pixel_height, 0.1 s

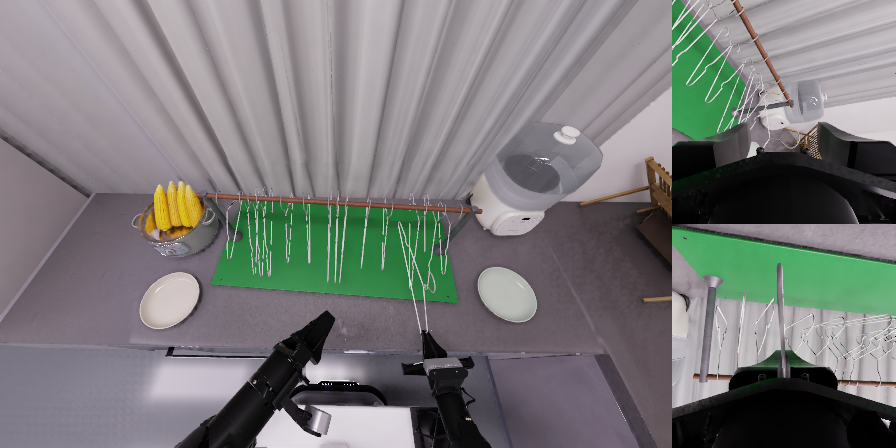R 233 663 72, -5 36 93, -99 7 -8, 2. L -29 435 67, 60 24 76, 35 -94 2, 60. Camera 865, 0 85 53, 100 0 0

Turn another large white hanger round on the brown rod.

R415323205492505503498 L320324427499499501501
